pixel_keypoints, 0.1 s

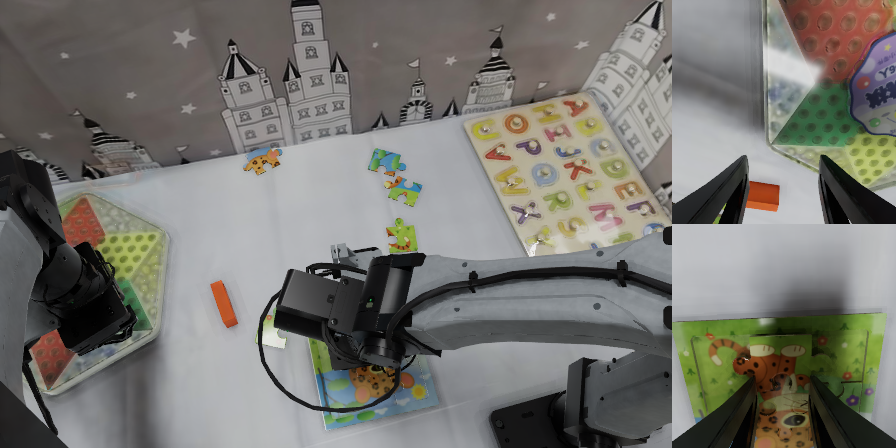R 37 144 666, -3 27 96, 98 -18 8, 38. L -265 110 618, 1 46 89, -58 -72 38, 51. Camera 684, 0 -44 -90

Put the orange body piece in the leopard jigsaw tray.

R538659500511674501547663500 L229585500266607499289673502
